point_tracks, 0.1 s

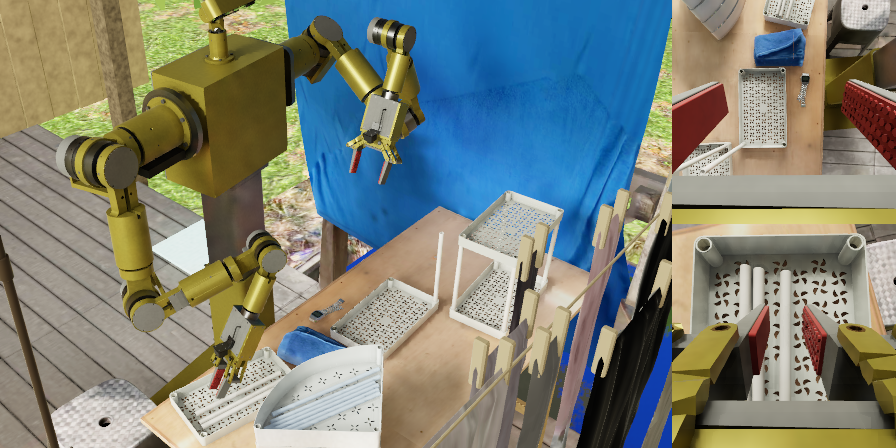R -276 385 1816, -39 88 26, -58 -45 67, 26. L 77 -114 1910, -26 94 23, -78 -35 52, 80. Camera 1401, 0 -83 -56
0: (236.7, 344.8, 1.785)
1: (223.1, 393.8, 1.800)
2: (213.7, 382.2, 1.831)
10: (380.3, 130.8, 1.882)
11: (351.0, 171.4, 1.936)
12: (383.6, 184.2, 1.884)

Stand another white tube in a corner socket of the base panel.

0: (235.6, 345.5, 1.787)
1: (221.6, 394.3, 1.802)
2: (212.3, 382.9, 1.832)
10: (379.7, 131.5, 1.884)
11: (350.1, 171.8, 1.939)
12: (383.5, 185.0, 1.886)
